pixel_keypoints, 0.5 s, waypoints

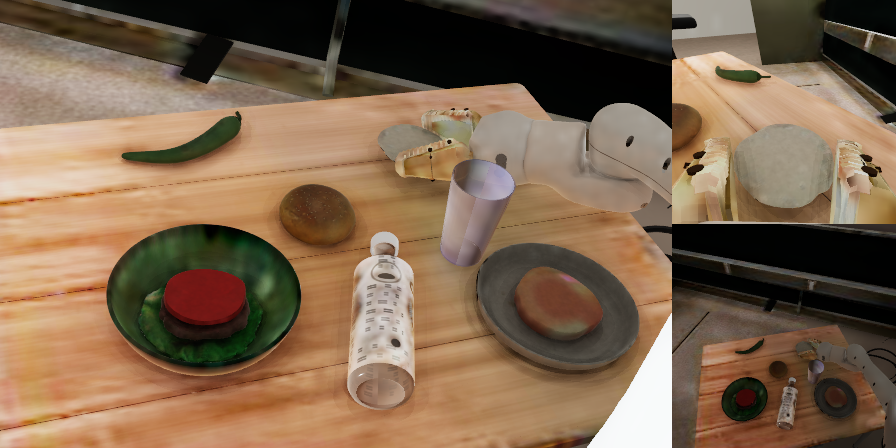R 101 -108 1134, -92 -12 38, 37 -59 72, 96. Camera 704, 13 -73 -67

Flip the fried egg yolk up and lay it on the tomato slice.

R651275408543301375555293407
